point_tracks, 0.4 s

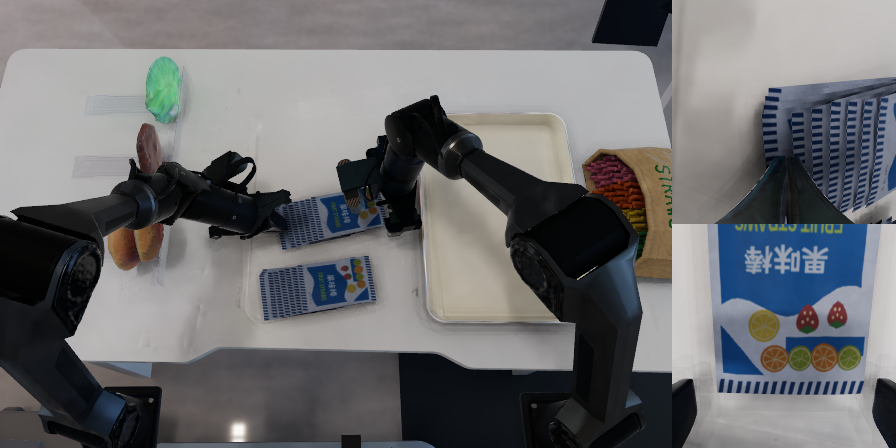R 81 -34 902, -9 41 91, -21 -90 38, 92. L -91 -1 901, 57 19 80, 80 -36 -49, 0. Camera 857, -1 -36 -93
0: (400.9, 165.1, 0.793)
1: (395.3, 234.6, 0.881)
2: (378.2, 172.4, 0.924)
10: (223.7, 207.9, 0.805)
11: (283.4, 221.3, 0.896)
12: (274.1, 225.9, 0.906)

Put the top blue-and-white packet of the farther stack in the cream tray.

0: (400.5, 162.8, 0.793)
1: (393.7, 229.0, 0.883)
2: (379.0, 173.7, 0.921)
10: (223.9, 208.3, 0.806)
11: (282.7, 223.2, 0.898)
12: (273.2, 227.6, 0.907)
